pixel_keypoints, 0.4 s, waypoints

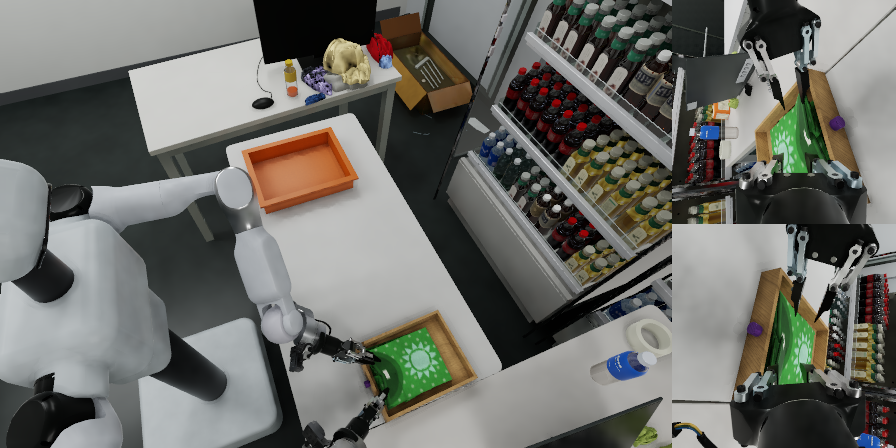R 127 445 973, 55 -24 80, 38 -78 -50, 29. L 105 374 1009, 85 41 32, -51 50 70, 29. Camera 1131, 0 -55 -84

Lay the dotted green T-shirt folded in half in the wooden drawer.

R509813407531770419541752411 L478668437513693444524684435
